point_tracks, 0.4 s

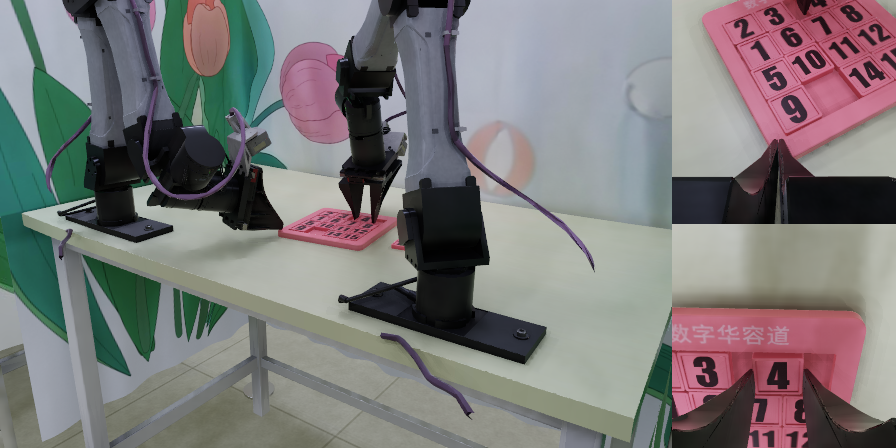R 53 -18 969, 14 83 54, 89 13 -43, 30. L -98 -6 909, 80 7 59, 55 27 -79, 0. Camera 295, 0 -95 -30
0: (358.5, 152.1, 0.905)
1: (353.4, 212.0, 0.980)
2: (379.6, 215.5, 0.959)
10: (208.0, 215.1, 0.838)
11: (279.5, 222.2, 0.901)
12: (273.8, 219.0, 0.917)

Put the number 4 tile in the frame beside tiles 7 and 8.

0: (360.8, 153.6, 0.900)
1: (357.0, 214.7, 0.972)
2: (378.7, 217.7, 0.954)
10: (203.0, 223.4, 0.843)
11: (274.1, 240.1, 0.901)
12: (269.4, 236.0, 0.918)
